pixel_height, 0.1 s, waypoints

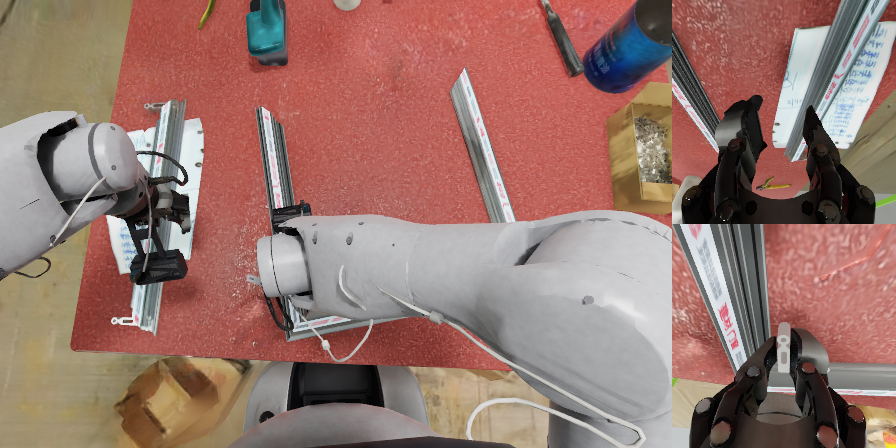R -41 727 61, 0 100 0, 98 0 19, 13. L -279 633 156, 0 100 -1, -99 -1 -17, 38. Camera 753, 0 97 22, 100 0 0

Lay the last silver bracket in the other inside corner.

R313280026500500500487 L171218120500499500501
